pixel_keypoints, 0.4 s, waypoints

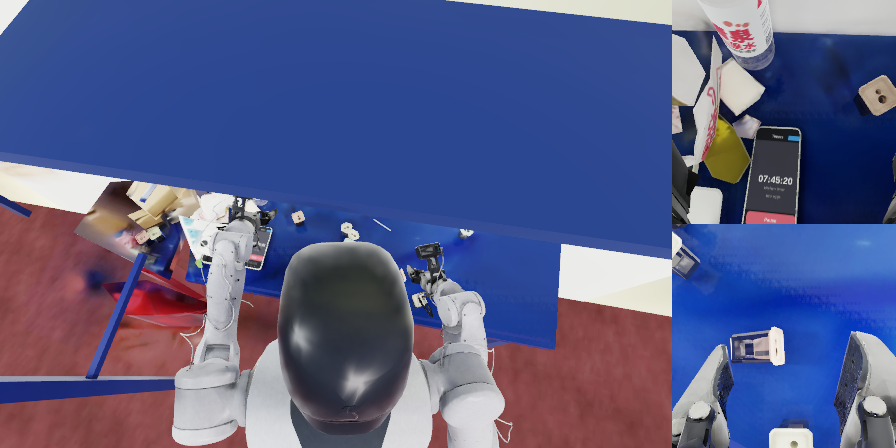R 268 136 1110, -24 -35 91, 97 -17 19, 65. L -265 -53 1144, 8 -47 88, 99 11 -3, 120. Camera 1217, -1 -41 -91

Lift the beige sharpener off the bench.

R618655488584632488604625495
